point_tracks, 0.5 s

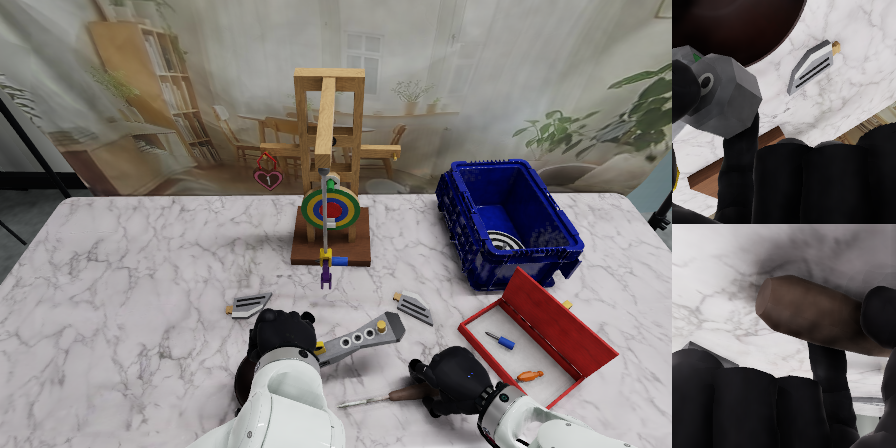R 157 303 666, -52 63 58, 19 75 -64, 19, tips -12 -142 195, -2 -162 186, -30 -138 94, -13 -137 83, 2 -129 80. L -76 219 595, -2 68 73, -33 -69 64, 26, tips -32 148 186, -22 173 181, -29 139 86, -18 136 76, 1 131 70. Camera 708, 0 -68 -73
0: (470.1, 363.1, 0.596)
1: (418.5, 378.8, 0.678)
2: (425.7, 400.9, 0.653)
3: (-0.012, -0.142, 0.195)
4: (-0.002, -0.162, 0.186)
5: (-0.030, -0.138, 0.094)
6: (-0.013, -0.137, 0.083)
7: (0.002, -0.129, 0.080)
10: (283.5, 321.8, 0.507)
11: (286.4, 345.1, 0.609)
12: (293.2, 371.0, 0.580)
13: (-0.032, 0.148, 0.186)
14: (-0.022, 0.173, 0.181)
15: (-0.029, 0.139, 0.086)
16: (-0.018, 0.136, 0.076)
17: (0.001, 0.131, 0.070)

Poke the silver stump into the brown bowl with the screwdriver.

0: (479.8, 354.6, 0.575)
1: (423.9, 367.3, 0.662)
2: (434.9, 399.7, 0.627)
3: (-0.019, -0.136, 0.198)
4: (-0.006, -0.171, 0.192)
10: (283.8, 322.1, 0.507)
11: (288.4, 352.2, 0.601)
12: (291.4, 363.6, 0.588)
13: (-0.032, 0.149, 0.186)
